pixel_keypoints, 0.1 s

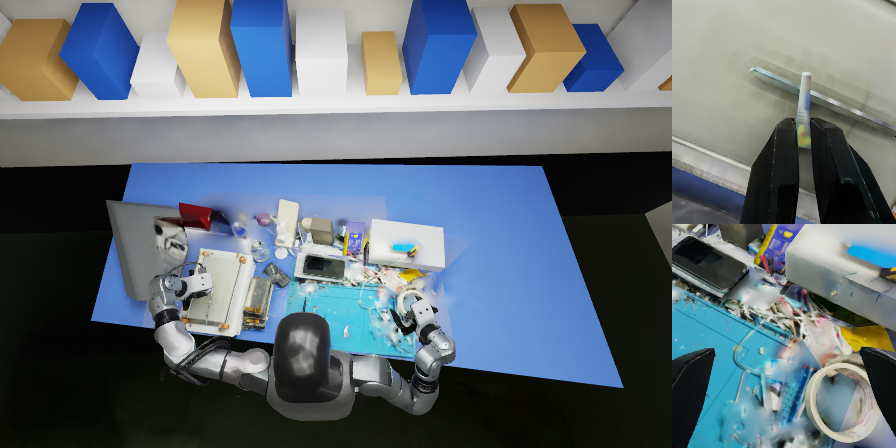R 207 243 940, -39 -44 81, 90 -36 23, 82. L -420 220 1009, 29 31 90, 26 88 -39, 8. Camera 1157, 2 -41 -91

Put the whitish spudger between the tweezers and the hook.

R594664500 L339593483367605486366596483
